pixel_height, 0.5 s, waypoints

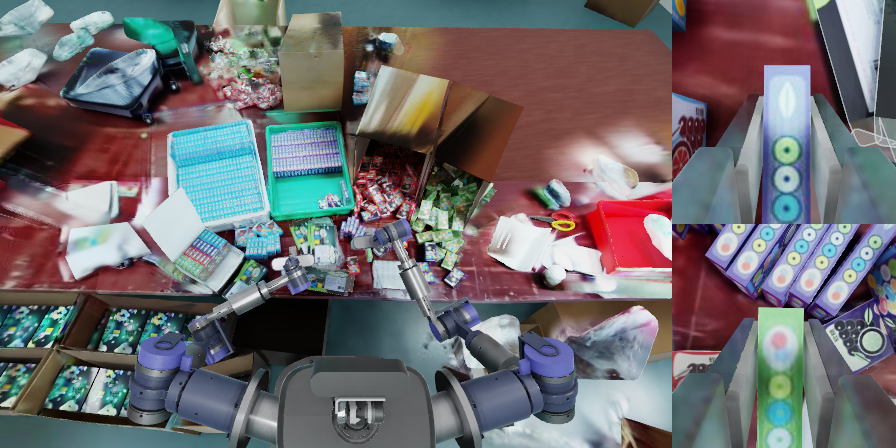R 138 1359 730, -7 91 41, 99 0 15, 17. L -160 1416 684, -6 88 47, 99 -1 15, 17. Camera 1454, 1 85 52, 100 -1 0

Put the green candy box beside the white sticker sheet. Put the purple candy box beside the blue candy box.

R366251040499501500516 L295261034500500500517
